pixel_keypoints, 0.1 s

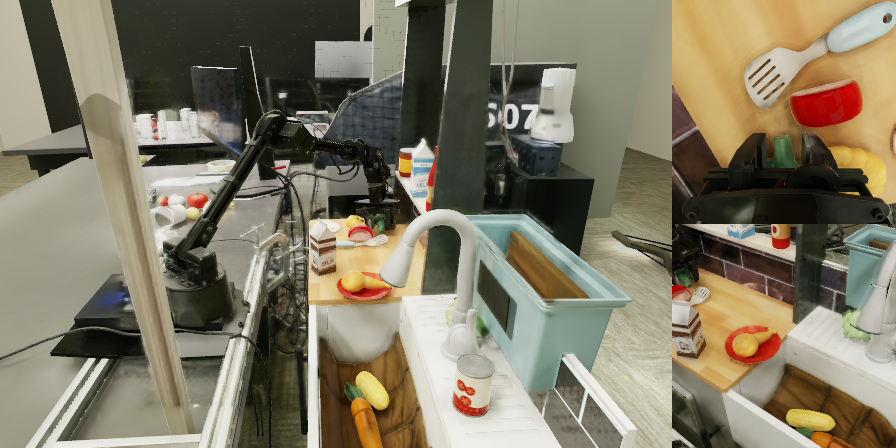R 98 1 1020, 13 93 33, -93 0 37, 31. Camera 543, -2 -93 -37

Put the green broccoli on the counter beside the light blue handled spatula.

R539430503556508499531507502
